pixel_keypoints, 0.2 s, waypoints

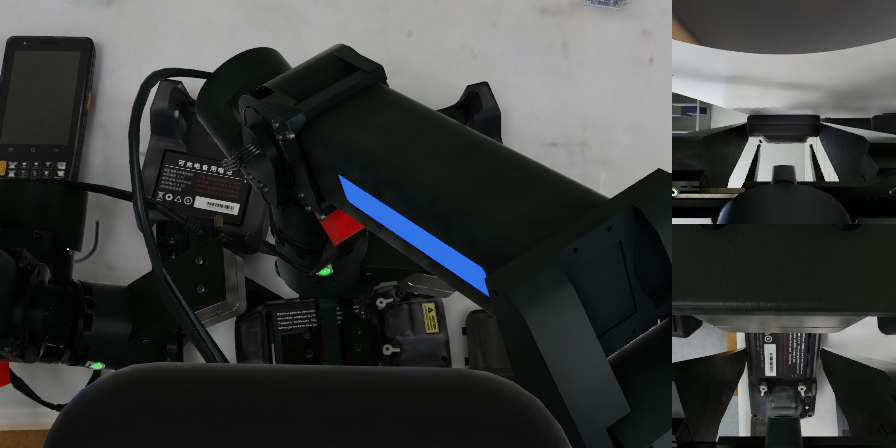R -10 65 889, 0 50 87, -11 -86 49, 60. L -47 86 915, 89 14 43, -10 -86 49, 68. Camera 849, 0 -50 -87

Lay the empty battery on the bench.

R483525510492724511481578508 L271654500431635489436725511
